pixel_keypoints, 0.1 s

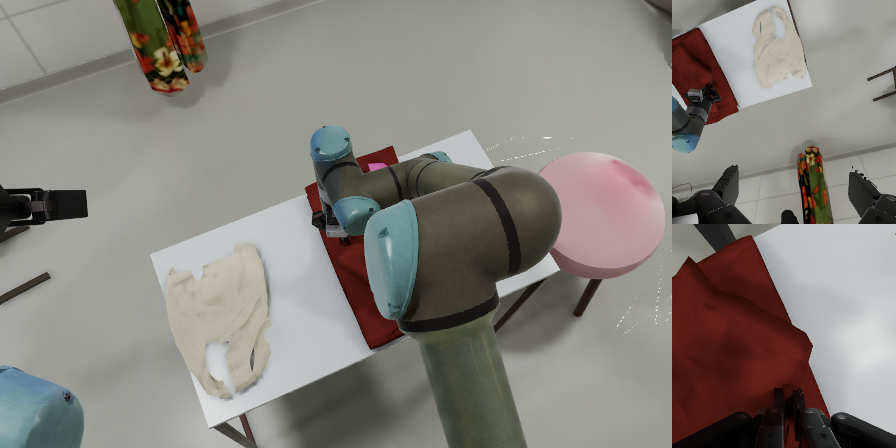R 20 30 1309, 9 56 83, -100 1 10, 9. L -318 -18 630, -1 -5 100, -100 6 0, 88. Camera 1335, 0 -42 -91

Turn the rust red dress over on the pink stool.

R502496521509535523501536523
